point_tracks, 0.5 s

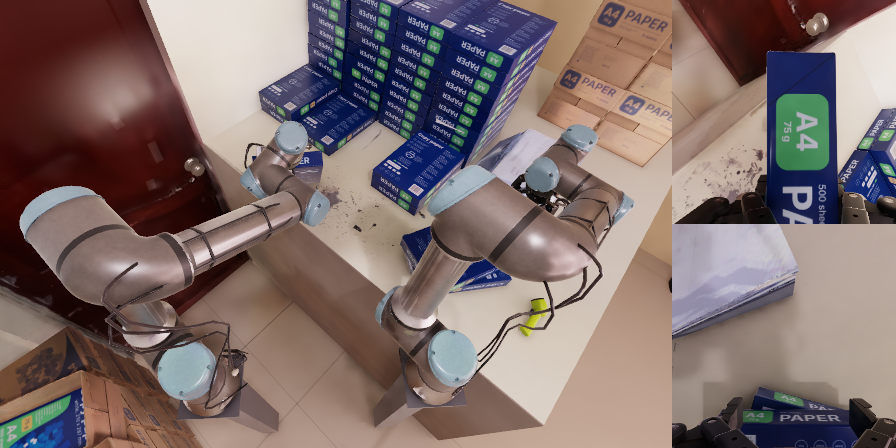R 589 -41 1121, -1 56 83, 40 77 -51, 88. L -152 -192 1119, -16 2 99, -10 -100 1, 51. Camera 1082, 1 -56 -83
0: (541.9, 186.5, 1.021)
1: (512.0, 198.5, 1.148)
2: (534.6, 224.1, 1.094)
10: (289.0, 154.9, 1.001)
11: (286.7, 151.9, 1.120)
12: (288.8, 174.2, 1.119)

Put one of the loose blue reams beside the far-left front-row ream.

10: (287.4, 141.0, 0.991)
11: (286.4, 147.6, 1.110)
12: (287.4, 157.8, 1.108)
